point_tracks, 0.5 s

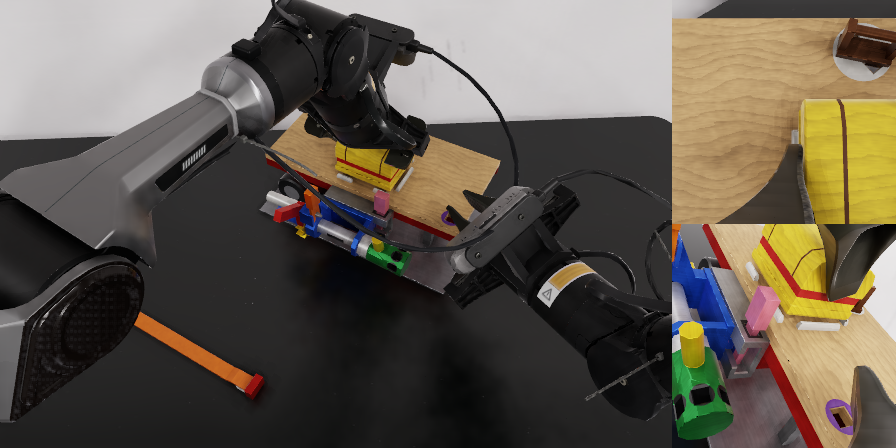R 132 -16 567, -42 -52 75, 74 -67 -6, 16. L 44 -90 632, 27 21 94, 86 38 -34, 72. Camera 567, -3 -62 -78
0: (548.9, 278.4, 0.477)
1: (452.8, 220.4, 0.568)
2: (479.5, 196.4, 0.566)
10: (348.3, 99.5, 0.519)
11: (411.7, 158.0, 0.616)
12: (340.1, 130.9, 0.647)

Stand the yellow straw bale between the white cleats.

0: (548.8, 278.3, 0.477)
1: (452.7, 220.1, 0.568)
2: (479.4, 196.2, 0.566)
10: (349.6, 110.1, 0.526)
11: (395.3, 158.0, 0.631)
12: (355.7, 143.3, 0.648)
